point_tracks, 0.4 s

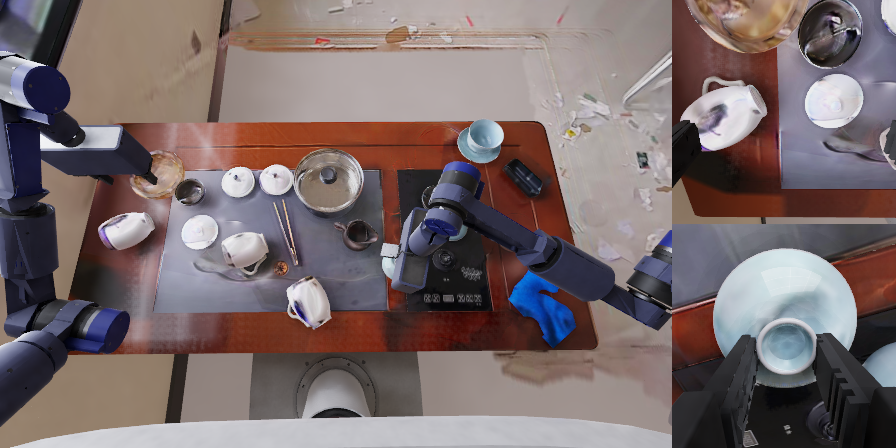R 150 86 722, -1 31 95, 26 -92 30, 23. L -415 -90 646, 0 31 95, 100 -1 0, 82. Base. Head 0 72. Camera 780, 0 -32 -95
0: (415.2, 249.7, 0.608)
1: (400.5, 271.5, 0.716)
2: (404.2, 253.2, 0.729)
10: (86.2, 146.9, 0.532)
11: (155.5, 179.1, 0.646)
12: (104.8, 179.4, 0.645)
base: (0.000, 0.000, 0.000)
head: (0.000, 1.256)

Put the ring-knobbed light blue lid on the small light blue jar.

0: (424.2, 240.1, 0.549)
1: (406.7, 264.0, 0.658)
2: (410.2, 246.4, 0.669)
10: (86.1, 147.1, 0.532)
11: (155.5, 179.1, 0.646)
12: (104.8, 179.4, 0.645)
